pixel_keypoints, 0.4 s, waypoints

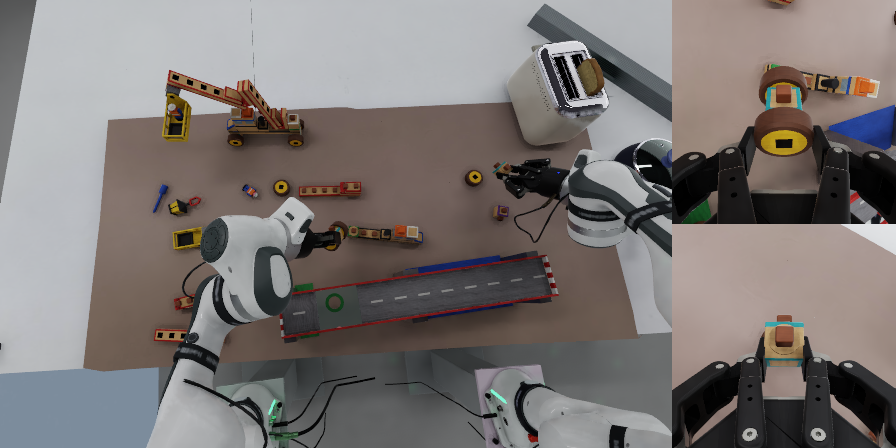R 476 -146 874, -49 -34 81, 73 -66 16, 32. L -19 44 777, 50 6 86, 86 -16 -49, 51. Camera 934, 1 -23 -97

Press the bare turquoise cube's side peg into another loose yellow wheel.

R711438500666427503670419497 L504491594536489580527484557
